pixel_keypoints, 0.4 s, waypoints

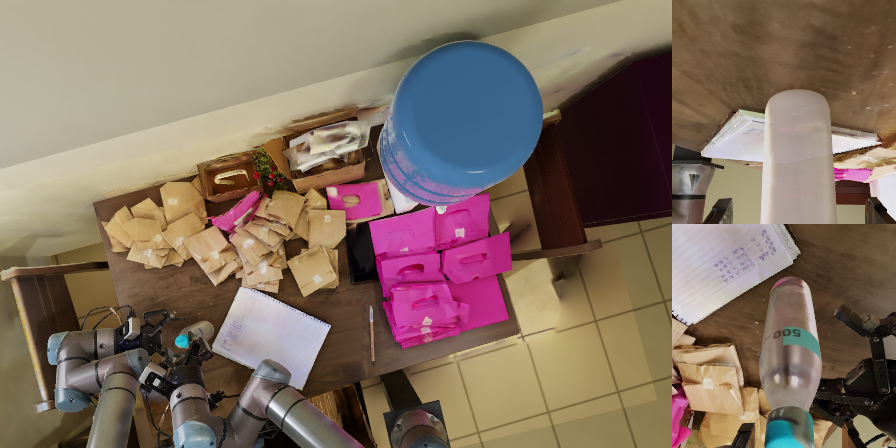R -376 288 1299, -34 -47 81, -84 55 -3, 61. L -396 296 1425, 94 -3 34, -6 -100 8, 88. Camera 1534, -1 -7 -100

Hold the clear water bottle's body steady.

R338711475356665491331691491 L313673506360646504361684507
